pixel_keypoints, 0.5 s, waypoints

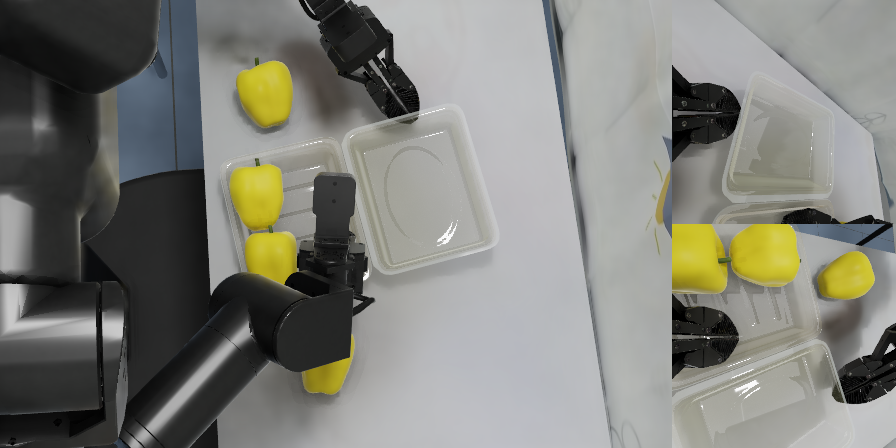R -2 18 1374, 3 -26 97, 100 5 -2, 0. L 97 -152 1396, 56 67 49, -80 58 13, 0. Camera 1347, 0 -27 -96

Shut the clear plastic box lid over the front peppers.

R495560501490521501505522501 L513184433545311433559300434
